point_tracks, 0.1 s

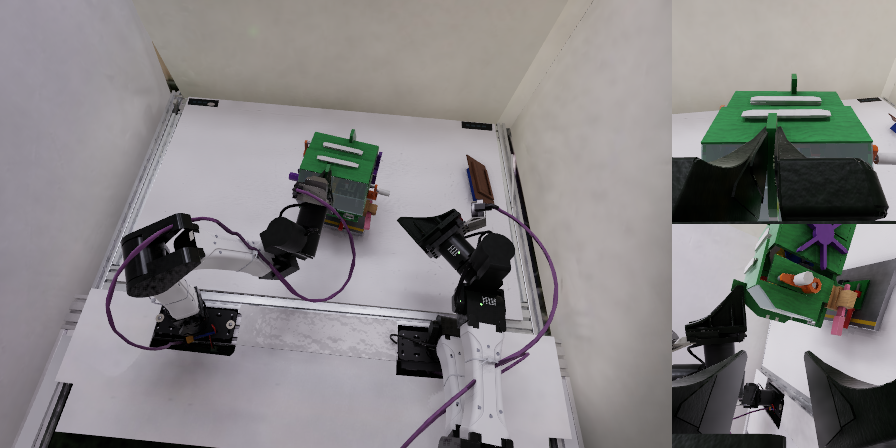R 160 -1 770, -53 -70 47, 40 28 87, 56. L -21 -114 795, 25 -95 19, 97 23 -11, 8. Camera 922, 2 -47 -88
0: (446.0, 265.1, 0.714)
1: (404.9, 218.6, 0.737)
2: (412.5, 228.4, 0.804)
10: (312.8, 224.2, 0.773)
11: (332.6, 175.2, 0.794)
12: (320.7, 172.5, 0.797)

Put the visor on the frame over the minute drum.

0: (446.0, 265.1, 0.714)
1: (404.9, 218.6, 0.737)
2: (412.4, 228.4, 0.804)
10: (312.7, 225.3, 0.775)
11: (330.9, 176.2, 0.797)
12: (322.5, 174.2, 0.799)
